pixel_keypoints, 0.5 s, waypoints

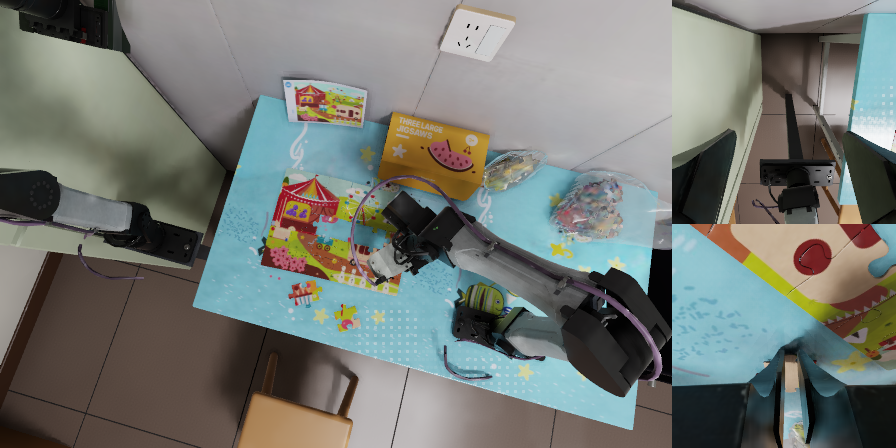R 198 41 823, -2 18 98, -52 -84 14, 10. L -385 -301 594, 14 -29 95, 97 24 -7, 87. Camera 832, 0 -18 -98

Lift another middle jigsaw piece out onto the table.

R607514471593536477582509475 L195196500
